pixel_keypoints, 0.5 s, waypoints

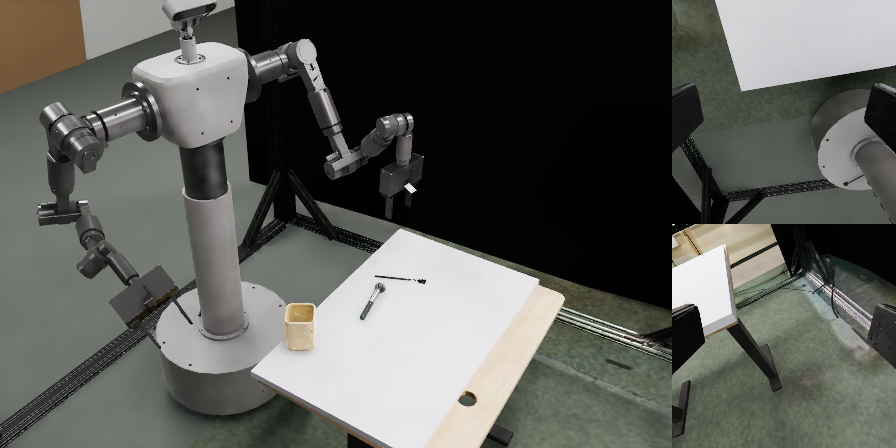R -433 286 1763, 66 69 -31, -75 58 -31, 94. L 209 -51 2213, -2 83 56, -69 39 -61, 94. Base. Camera 1326, 0 -83 -56

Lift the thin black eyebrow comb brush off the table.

R313612500356640500320681500 L567451477556509477571487480 B500500500
